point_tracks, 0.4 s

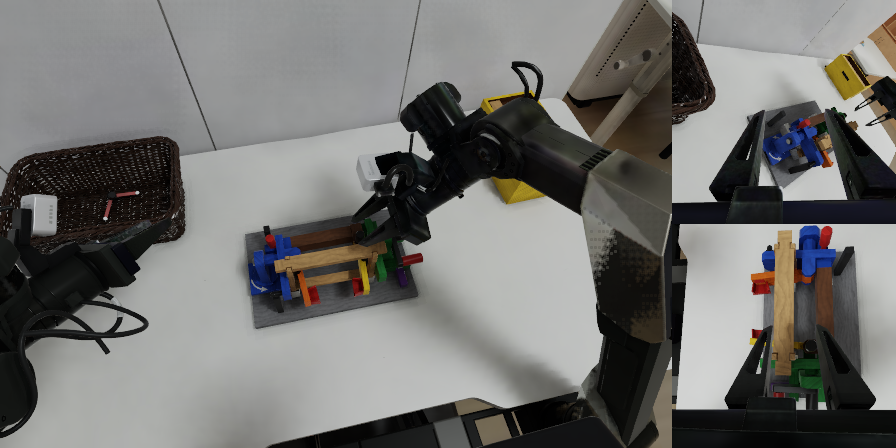R 38 7 582, -72 49 49, -20 -82 53, 35. L -234 2 522, 50 -55 67, 78 -5 -62, 49. Camera 671, 0 -51 -86
0: (433.3, 183.4, 0.523)
1: (367.5, 245.6, 0.568)
2: (358.3, 213.4, 0.597)
10: (63.5, 287.9, 0.442)
11: (166.6, 224.8, 0.500)
12: (139.2, 227.1, 0.544)

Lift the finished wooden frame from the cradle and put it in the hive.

0: (411.2, 199.7, 0.530)
1: (350.5, 260.6, 0.579)
2: (342.9, 227.9, 0.609)
10: (66.0, 339.5, 0.424)
11: (177.0, 272.8, 0.461)
12: (155.9, 264.0, 0.513)
